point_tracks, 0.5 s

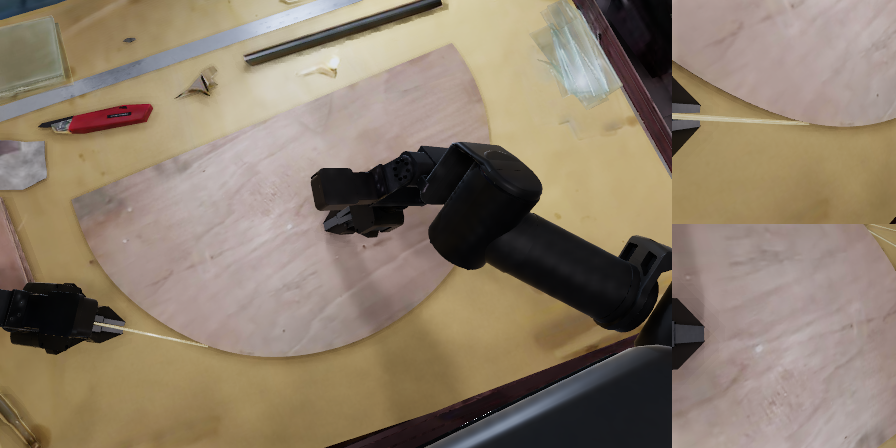R 0 0 827, -55 31 78, -20 -95 23, 0. L -317 142 757, 43 29 85, -12 96 -26, 5. Camera 822, 0 -25 -97
0: (384.6, 196.8, 0.733)
1: (337.3, 230.3, 0.824)
2: (334.7, 217.8, 0.829)
10: (30.7, 313.2, 0.655)
11: (107.2, 334.9, 0.754)
12: (111.3, 317.1, 0.761)

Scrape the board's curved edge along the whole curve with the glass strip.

0: (386.9, 200.7, 0.741)
1: (341.1, 234.4, 0.833)
2: (338.5, 222.1, 0.838)
10: (86.6, 354.6, 0.639)
11: (159.5, 362.0, 0.742)
12: (159.9, 347.0, 0.747)
